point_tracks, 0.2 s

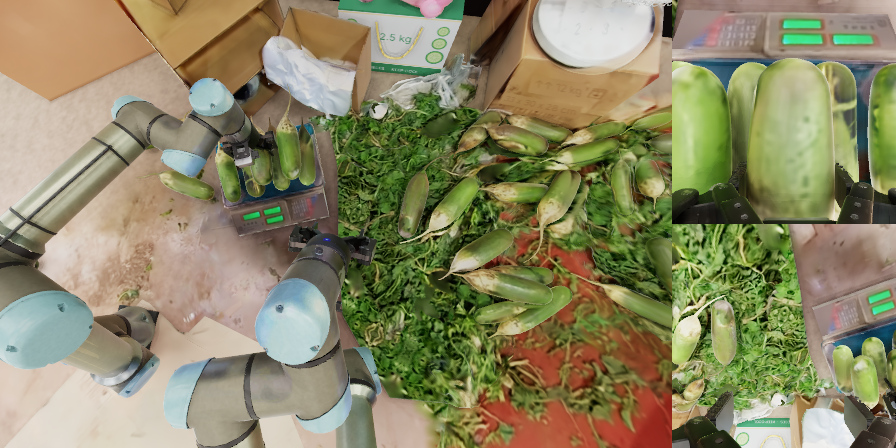R 6 12 609, 16 -31 94, -98 -17 11, 87. L -226 -206 914, 7 14 99, -97 22 4, 68. Camera 1029, -8 -18 -98
0: (327.4, 255.0, 0.497)
1: (366.0, 235.0, 0.603)
2: (312.4, 225.8, 0.615)
10: (244.5, 137.2, 0.796)
11: (245.0, 157.8, 0.916)
12: (273.8, 150.9, 0.913)

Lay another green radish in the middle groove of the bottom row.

10: (247.1, 140.4, 0.813)
11: (250.9, 159.3, 0.933)
12: (271.7, 154.3, 0.930)
